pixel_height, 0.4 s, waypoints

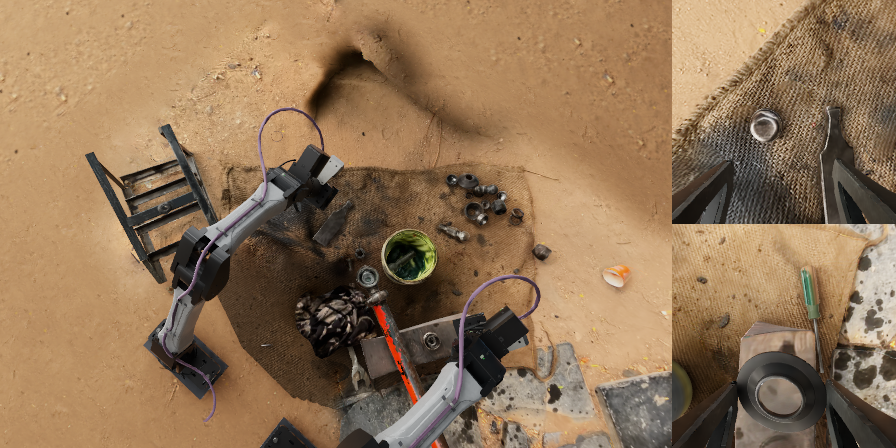R 320 910 -25, 36 93 12, 27 2 -96, 53. L -37 999 367, 32 90 29, 74 -5 -67, 64. Camera 1100, 0 97 26, 100 0 0

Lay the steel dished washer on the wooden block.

R476335175499501497495 L320190070498498509501
